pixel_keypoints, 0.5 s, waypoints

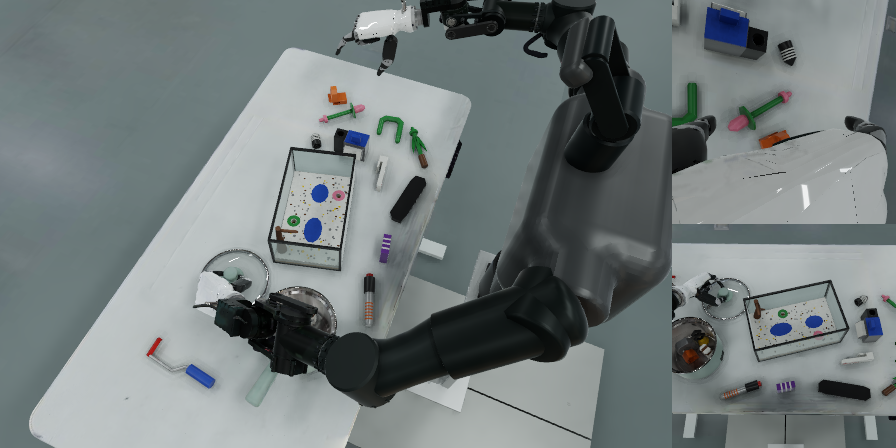R 54 -398 1162, -43 68 59, -90 -36 -24, 102, tips -27 69 188, -29 194 204, -32 117 142, -51 122 141, -69 129 139. L -232 113 1055, 16 -22 96, -98 -18 12, 30, tips 11 98 199, 12 159 209, 20 115 147, 38 118 146, 56 125 146. Camera 1002, 0 -51 -86

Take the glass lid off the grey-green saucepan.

L374606501383571502412581500t500496500i500503501
